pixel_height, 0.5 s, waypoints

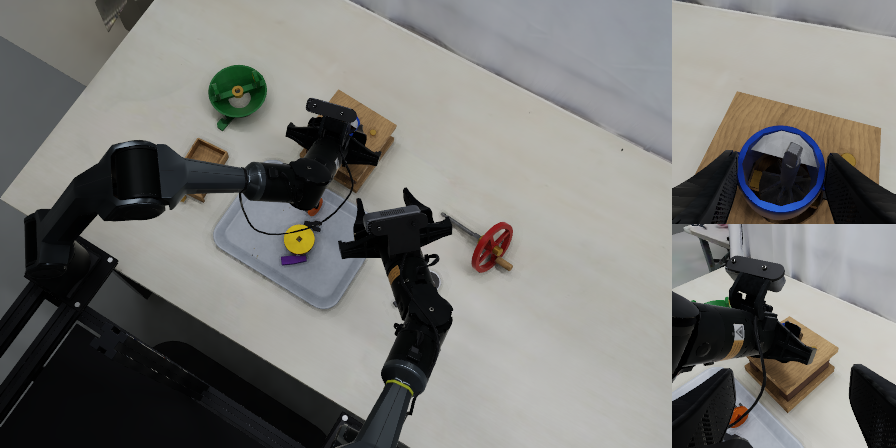R 73 1043 372, -20 41 89, 98 0 22, 65. L 14 1190 567, 25 63 73, 94 1 -33, 51. Camera 1307, 0 95 31, 100 0 0

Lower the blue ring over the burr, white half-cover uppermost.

R385203264500500500501 L345132099500501500490
